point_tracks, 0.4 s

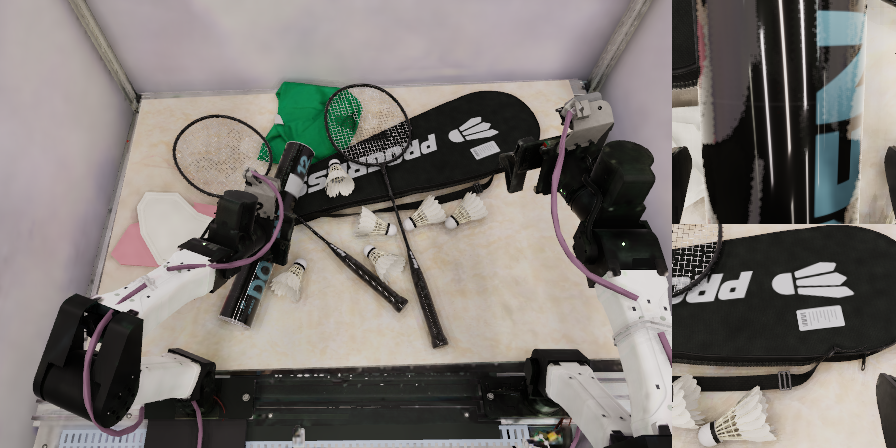R 319 -118 798, -22 -72 66, 97 -24 6, 87. L -141 29 1004, 25 -26 93, 95 25 -18, 87. Camera 953, -4 -48 -88
0: (573.3, 201.8, 0.718)
1: (502.2, 158.4, 0.794)
2: (564.6, 143.2, 0.801)
10: (241.7, 257.2, 0.892)
11: (291.3, 244.9, 0.995)
12: (242.7, 231.6, 1.014)

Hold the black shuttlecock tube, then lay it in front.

10: (242.4, 262.2, 0.907)
11: (291.1, 249.4, 1.009)
12: (243.3, 236.2, 1.029)
